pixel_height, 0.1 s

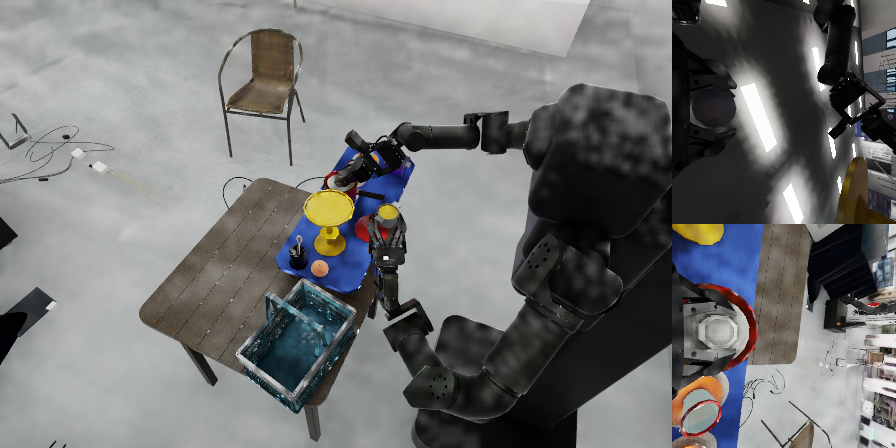R 13 958 1048, -73 65 22, 28 -1 96, 44. L 126 768 693, -1 -65 76, -100 0 -2, 52. Camera 1192, 0 75 66, 100 0 0

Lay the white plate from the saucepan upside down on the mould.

R340178236500500500456 L387217424500500500458
